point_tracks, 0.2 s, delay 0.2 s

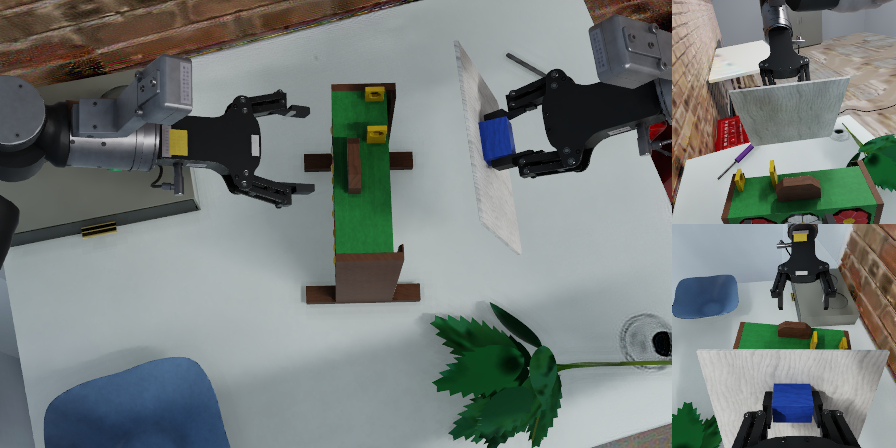R 155 -77 762, -83 22 51, -10 -96 26, 36. L -37 -72 808, 92 3 40, 4 98 -18, 70. Camera 980, 0 -29 -96
0: (639.1, 99.3, 0.701)
1: (510.3, 168.0, 0.755)
2: (500.9, 110.6, 0.769)
10: (174.0, 140.5, 0.760)
11: (299.0, 195.0, 0.800)
12: (295.7, 105.0, 0.816)

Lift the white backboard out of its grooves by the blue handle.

0: (639.6, 109.3, 0.720)
1: (533.4, 174.1, 0.804)
2: (525.9, 139.8, 0.813)
10: (180.1, 147.1, 0.777)
11: (300.1, 186.4, 0.833)
12: (296.4, 100.9, 0.827)
